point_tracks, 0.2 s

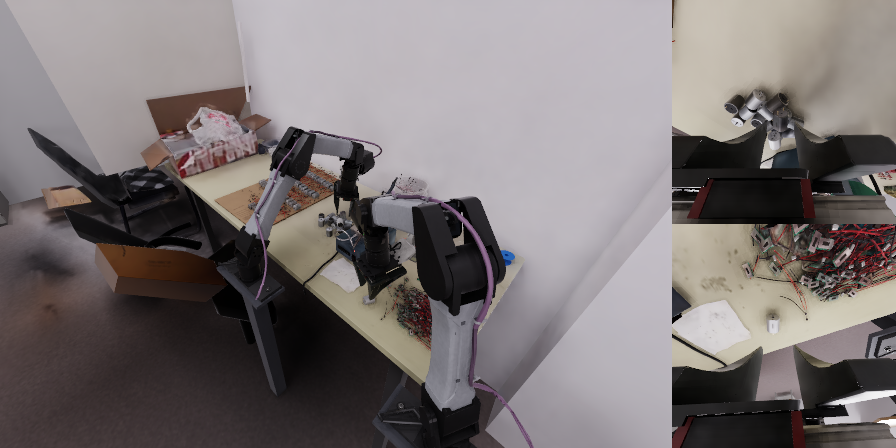R 87 170 743, 16 76 63, 40 53 -75, 48. L 28 -47 1080, -14 70 70, 99 10 9, 44. Camera 647, 0 -81 -59
0: (364.5, 257.0, 0.668)
1: (362.9, 279.4, 0.769)
2: (375.4, 297.4, 0.718)
10: (348.6, 187.2, 0.995)
11: (351.4, 212.6, 1.083)
12: (335.1, 210.9, 1.077)

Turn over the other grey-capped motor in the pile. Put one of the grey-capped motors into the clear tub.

0: (365.1, 261.6, 0.688)
1: (364.3, 283.4, 0.788)
2: (375.2, 301.3, 0.736)
10: (347.8, 190.8, 1.003)
11: (350.5, 216.0, 1.090)
12: (334.3, 214.2, 1.084)
